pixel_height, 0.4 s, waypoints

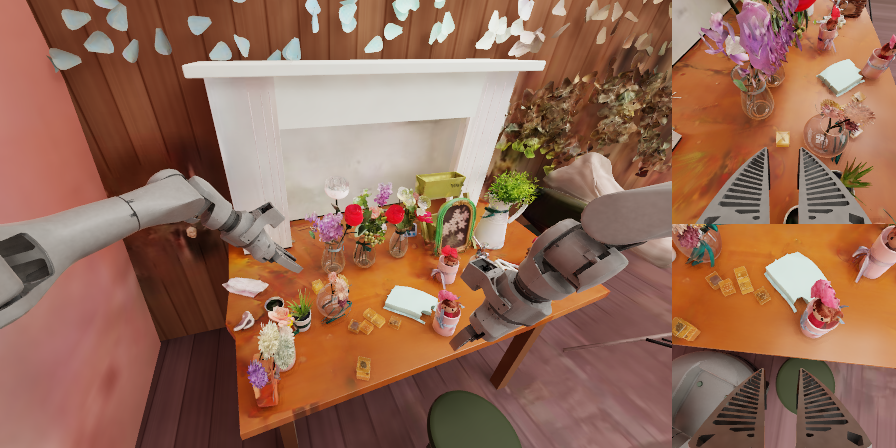R 292 560 378, -11 96 25, 90 0 43, 42. L -123 532 610, 52 80 30, 50 0 -87, 39. Base. Camera 681, 0 54 84, 100 0 0

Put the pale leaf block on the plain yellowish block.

R463341121500500500501 L291261164500500499501 B500500500
